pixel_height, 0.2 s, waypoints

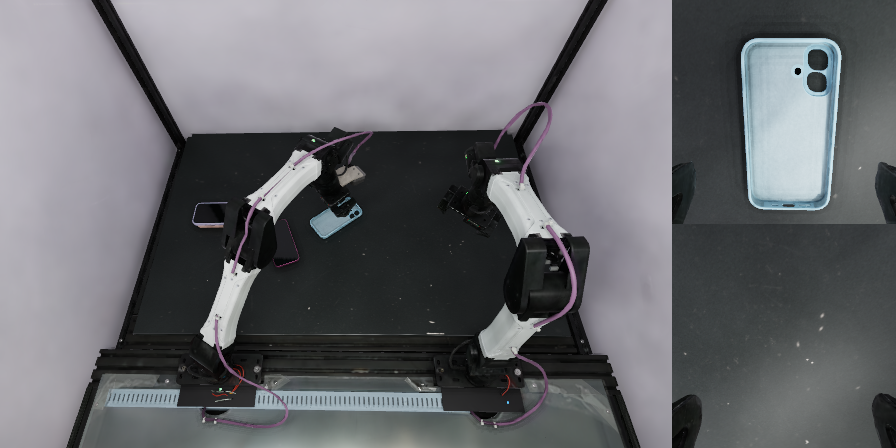R 301 815 498, 0 99 16, 81 10 -58, 93. L -28 853 589, 14 98 12, 59 1 -81, 92. Camera 940, -3 86 52, 100 3 0

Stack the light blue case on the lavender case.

R462220125 L339206055499500501501
